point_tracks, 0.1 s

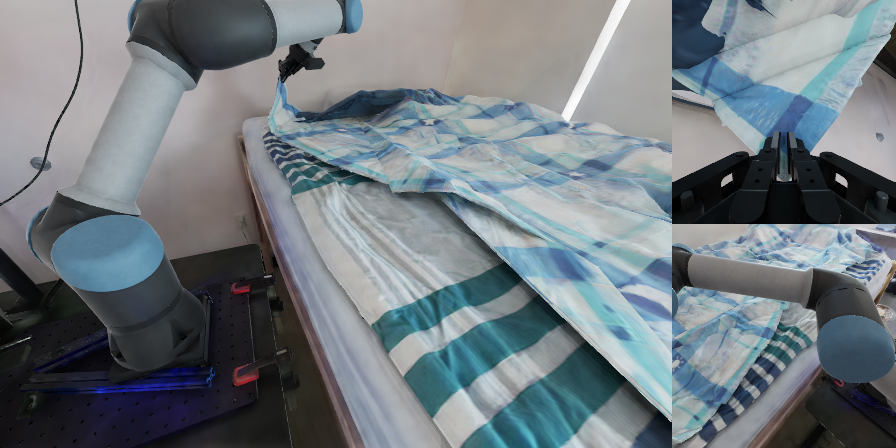R -204 -565 972, -63 33 70, -53 47 -70, 6. Camera 466, 1 -82 -57
0: (299.7, 52.3, 0.888)
1: (285.4, 77.2, 0.981)
2: (280.8, 77.6, 0.962)

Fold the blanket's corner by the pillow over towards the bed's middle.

0: (299.1, 51.0, 0.885)
1: (284.3, 76.1, 0.976)
2: (280.8, 76.4, 0.962)
